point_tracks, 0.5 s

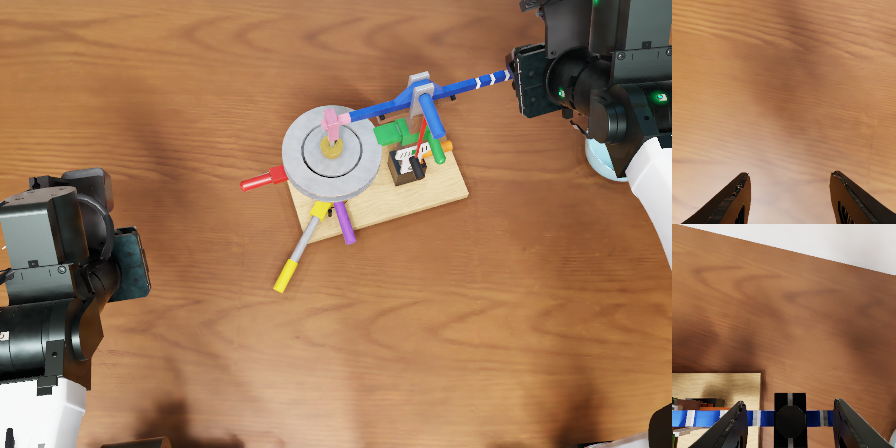R 217 -184 747, -21 -41 89, 95 -28 10, 37. L -244 25 731, -7 -26 96, 99 -14 4, 37. Camera 898, 0 -33 -94
0: (586.9, 83.1, 0.640)
1: (505.0, 66.4, 0.744)
2: (552.4, 53.3, 0.750)
10: (81.2, 285.4, 0.615)
11: (139.5, 243.4, 0.732)
12: (87.6, 250.5, 0.729)

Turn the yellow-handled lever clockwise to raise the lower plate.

0: (615.1, 102.8, 0.600)
1: (526.2, 82.2, 0.705)
2: (577.2, 68.9, 0.710)
10: (183.8, 280.2, 0.686)
11: (208.0, 238.7, 0.801)
12: (178.5, 252.9, 0.801)
